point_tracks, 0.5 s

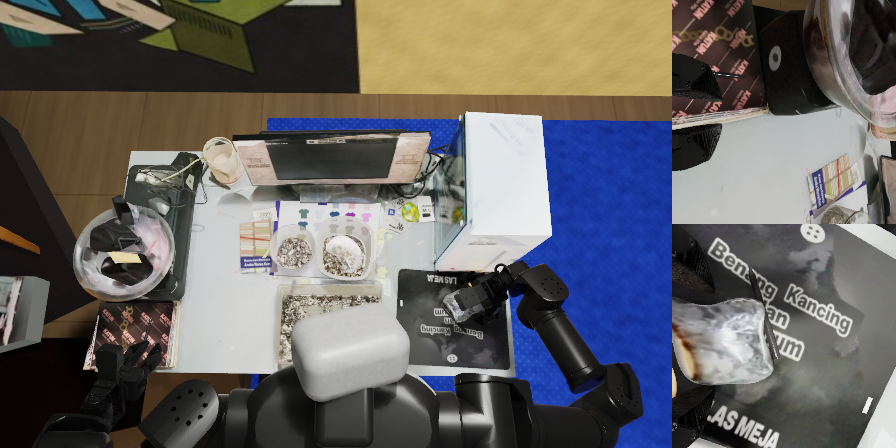R 372 229 1376, -20 40 89, -41 -86 30, 88. L -465 307 1210, 9 -36 93, 99 14 -5, 22. Camera 1381, 0 -32 -95
0: (486.1, 292.4, 1.269)
1: (475.2, 321.5, 1.360)
2: (456.8, 287.0, 1.392)
10: (128.0, 376.9, 1.098)
11: (159.6, 347.0, 1.209)
12: (143.6, 344.5, 1.211)

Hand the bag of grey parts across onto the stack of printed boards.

0: (486.1, 292.3, 1.264)
1: (473.1, 317.5, 1.359)
2: (458.7, 290.6, 1.384)
10: (127.9, 376.8, 1.098)
11: (159.7, 346.9, 1.209)
12: (143.5, 344.4, 1.211)
